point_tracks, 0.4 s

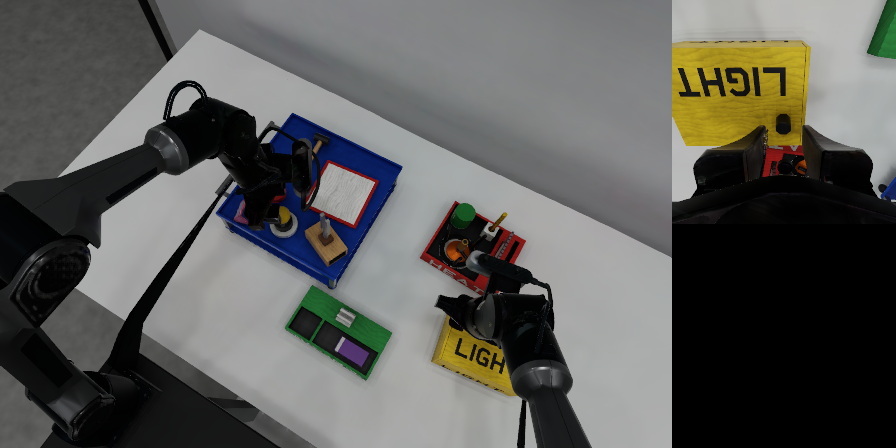R 228 161 722, 7 23 97, -91 -38 16, 34. L -102 -32 735, 17 40 90, 5 -92 39, 47. Camera 835, 0 -39 -92
0: (492.1, 318.6, 0.606)
1: (487.5, 326.4, 0.718)
2: (456.7, 313.2, 0.726)
10: (251.5, 169.1, 0.626)
11: (278.2, 187.7, 0.748)
12: (273.9, 223.1, 0.721)

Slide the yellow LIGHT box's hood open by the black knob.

0: (487.9, 319.8, 0.631)
1: (484.0, 328.8, 0.742)
2: (454.2, 316.1, 0.751)
10: (251.5, 169.2, 0.627)
11: (278.1, 187.6, 0.748)
12: (273.9, 223.4, 0.721)
